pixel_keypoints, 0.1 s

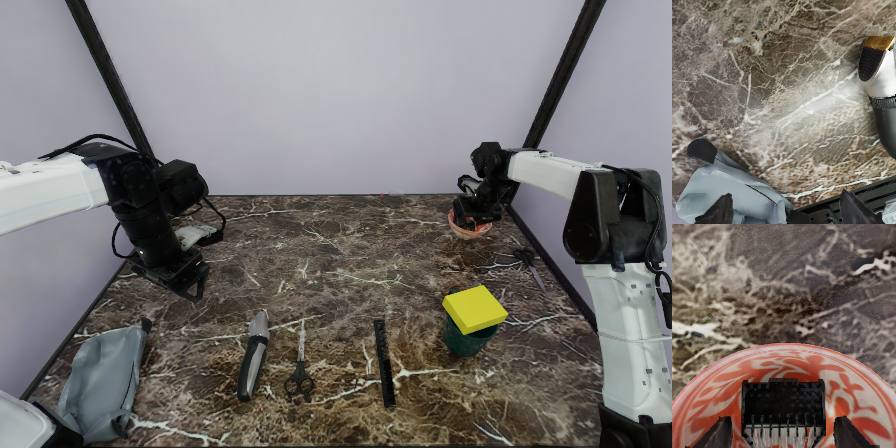R 369 -5 827, -1 51 86, 100 -5 4, 60. L -277 118 530, 0 77 64, 89 28 -34, 63. Camera 581, -1 -76 -65

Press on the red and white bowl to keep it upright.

R649460499616499498646496499 L321525500365611498330584502
